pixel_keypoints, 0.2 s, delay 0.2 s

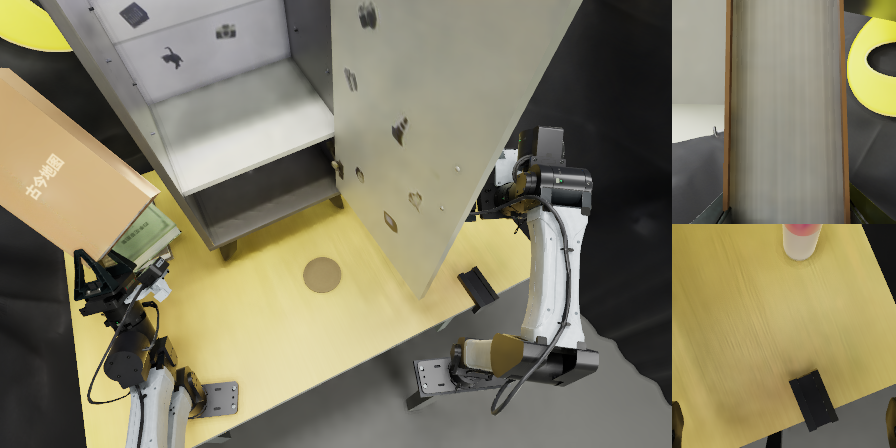R 308 -38 787, -3 5 100, 100 -6 4, 98. L -405 46 643, -27 -89 -36, -3 -37 93, 40. Camera 971, -2 -50 -87

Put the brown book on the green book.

R681461500622474500681469500 L284614552263523587247530605
